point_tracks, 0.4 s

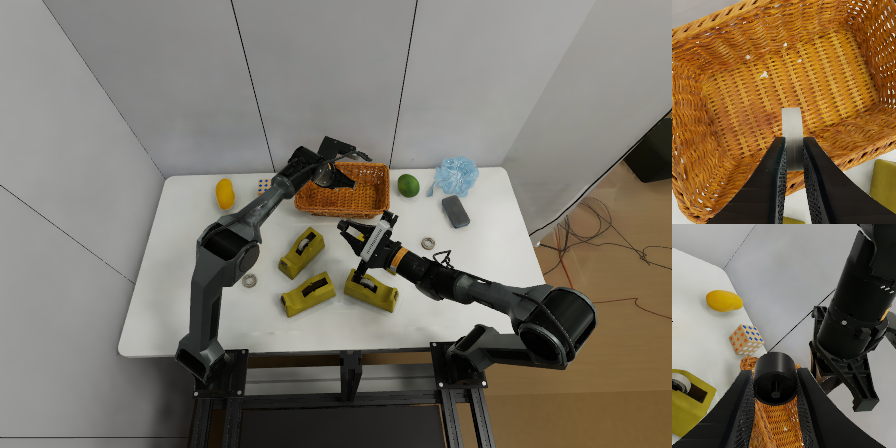R 29 12 824, -78 -47 42, 39 -88 -26, 23. L -9 -124 990, 23 4 97, 92 33 -23, 10. Camera 974, -2 -52 -86
0: (391.8, 255.3, 0.774)
1: (344.9, 237.3, 0.830)
2: (352.2, 221.2, 0.819)
10: (321.2, 171.9, 0.873)
11: (337.5, 181.5, 0.986)
12: (327.8, 178.3, 0.993)

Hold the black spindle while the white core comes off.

0: (416.0, 263.3, 0.740)
1: (370.1, 239.9, 0.806)
2: (373.8, 232.1, 0.801)
10: (328.7, 181.3, 0.977)
11: (337.5, 191.5, 1.093)
12: (331.4, 190.0, 1.096)
